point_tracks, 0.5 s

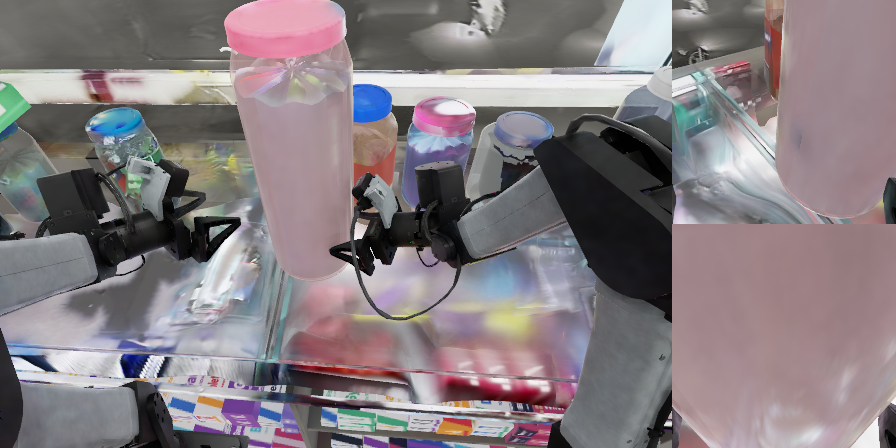R 20 12 649, -84 3 54, 37 -69 62, 98. L -196 -22 588, 68 -31 67, 73 43 -54, 98. Camera 568, -4 -69 -72
0: (412.3, 229.6, 0.584)
1: (334.9, 255.7, 0.612)
2: (358.8, 208.8, 0.685)
10: (136.1, 235.1, 0.508)
11: (235.3, 225.8, 0.557)
12: (194.6, 195.8, 0.620)

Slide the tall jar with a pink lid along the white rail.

0: (367.7, 218.3, 0.610)
1: (295.1, 239.2, 0.643)
2: (326.3, 198.3, 0.715)
10: (136.1, 234.9, 0.508)
11: (235.2, 225.7, 0.557)
12: (194.6, 195.7, 0.620)
